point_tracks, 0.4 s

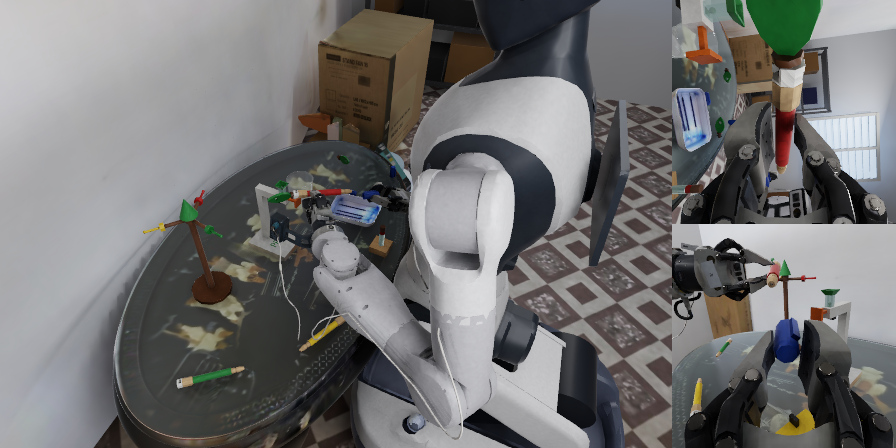R 97 -76 1132, -89 -11 -45, -28 -64 71, 20. L -56 -71 1040, -25 -67 70, 10 -74 -67, 15. Camera 958, 0 -72 -69
0: (408.4, 201.8, 1.186)
1: (374.8, 200.2, 1.118)
2: (369.8, 191.5, 1.146)
10: (324.6, 228.1, 0.956)
11: (313.6, 189.8, 1.029)
12: (312.7, 200.9, 1.052)

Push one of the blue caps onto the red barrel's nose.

0: (405.2, 205.2, 1.175)
1: (371.1, 200.2, 1.110)
2: (368.4, 195.6, 1.124)
10: (324.5, 228.1, 0.956)
11: (313.4, 192.2, 1.034)
12: (312.8, 198.5, 1.047)
